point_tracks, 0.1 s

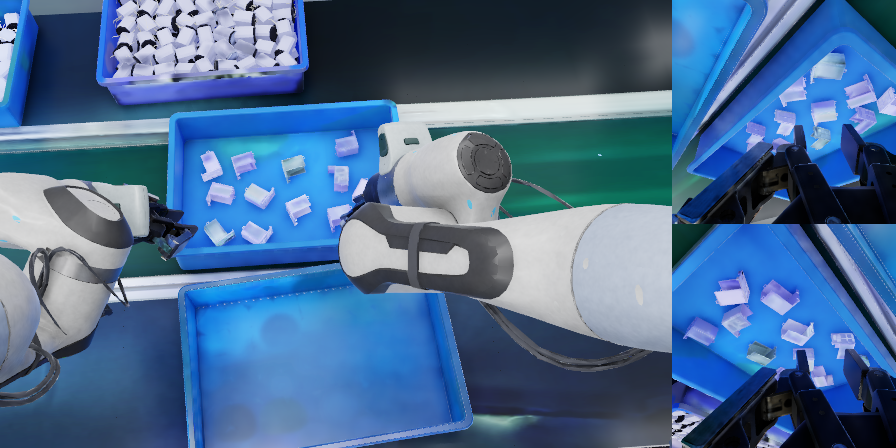R 29 -20 1019, -37 13 92, -55 76 -34, 33. L -235 0 1017, 43 5 90, -67 -65 36, 34. Camera 1081, 0 -44 -90
0: (389.8, 197.5, 0.909)
1: (364.0, 197.6, 1.028)
2: (345.1, 224.0, 1.010)
10: (126.8, 219.5, 0.908)
11: (172.3, 212.8, 1.026)
12: (193.0, 235.5, 1.007)

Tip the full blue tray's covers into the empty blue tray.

0: (373.4, 198.1, 0.935)
1: (338.8, 207.1, 1.047)
2: (331.0, 237.6, 1.025)
10: (129.5, 219.5, 0.934)
11: (187.7, 217.9, 1.043)
12: (197.3, 246.7, 1.020)
